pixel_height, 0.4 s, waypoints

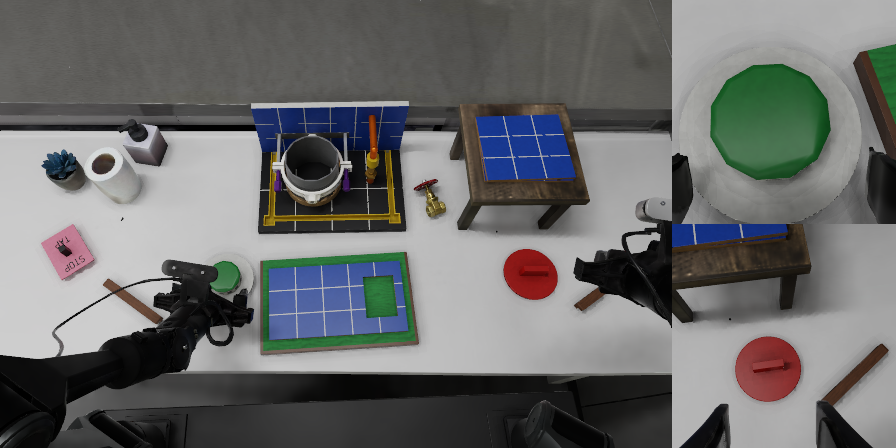R 359 567 207, 9 80 59, 99 0 -14, 37. L -206 806 240, 10 79 60, 98 1 -18, 82. Camera 849, 0 91 42, 100 0 0

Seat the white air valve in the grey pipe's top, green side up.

R619261282500500500501 L222281038504500498501
